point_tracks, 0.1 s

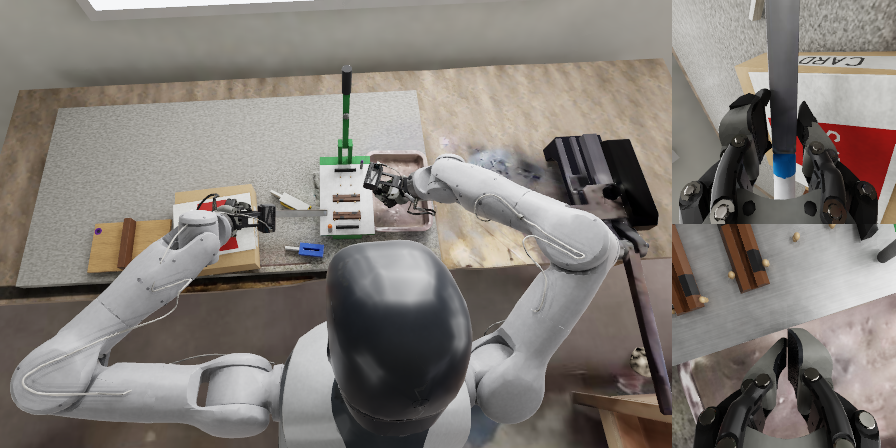R 122 -82 1065, -59 11 80, 29 -90 33, 0. L -256 -27 976, 9 -23 97, -4 97 24, 22. Camera 1015, -1 -34 -94
0: (408.4, 188.3, 0.968)
1: (376.9, 199.0, 1.061)
2: (378.6, 193.0, 1.068)
10: (222.7, 224.3, 0.859)
11: (240.3, 221.4, 0.980)
12: (240.0, 206.1, 0.971)

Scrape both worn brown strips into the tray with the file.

0: (408.5, 188.4, 0.968)
1: (376.9, 199.0, 1.061)
2: (378.6, 193.0, 1.068)
10: (225.4, 224.7, 0.860)
11: (242.0, 219.2, 0.979)
12: (241.9, 209.1, 0.973)
